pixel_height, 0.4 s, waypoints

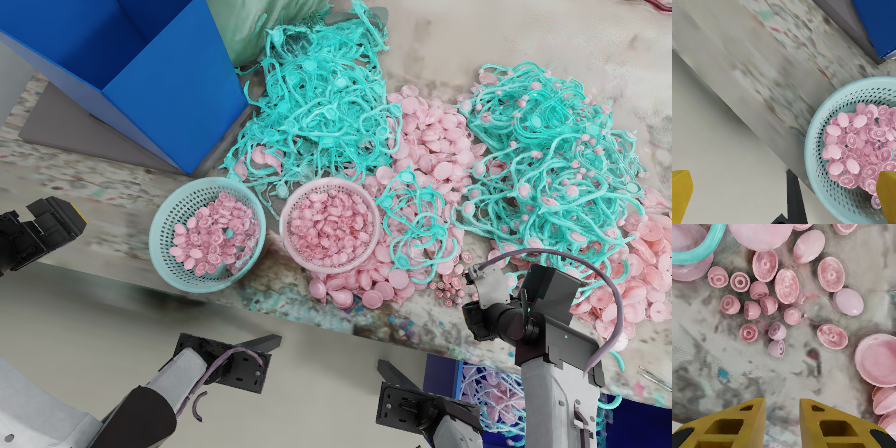R 285 658 13, 2 98 21, 97 -7 23, 16. L -434 442 107, -24 89 39, 84 -1 55, 94. Camera 752, 0 96 28, 100 0 0

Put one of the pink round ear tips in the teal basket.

R469311053503499502508 L035239310
